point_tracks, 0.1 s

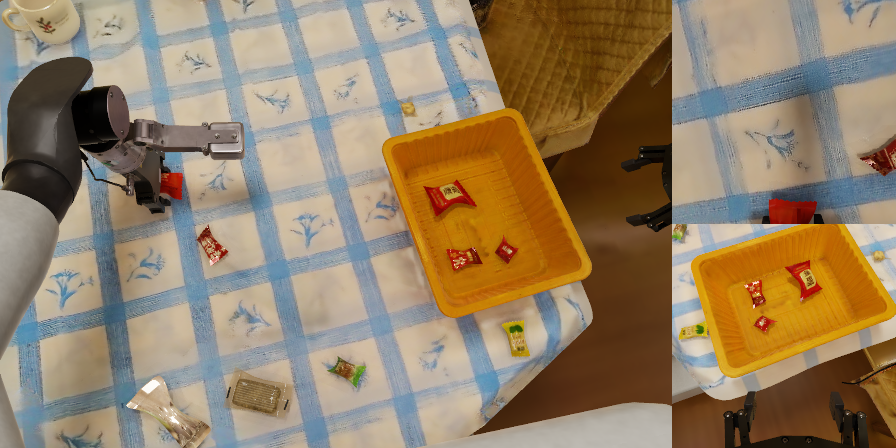R 382 -42 795, -64 24 73, 9 -92 38, 70. L -258 -57 927, 8 25 97, 6 97 -25, 42. Camera 861, 0 -38 -92
0: (743.1, 161.5, 0.707)
1: (641.0, 223.9, 0.778)
2: (634.4, 159.9, 0.812)
10: (129.5, 157.2, 0.812)
11: (161.3, 205.6, 0.920)
12: (161.6, 165.7, 0.935)

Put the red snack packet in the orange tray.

0: (743.1, 161.4, 0.707)
1: (641.1, 223.9, 0.778)
2: (634.4, 159.8, 0.812)
10: (125.6, 138.1, 0.766)
11: (161.1, 188.7, 0.875)
12: (161.3, 151.7, 0.889)
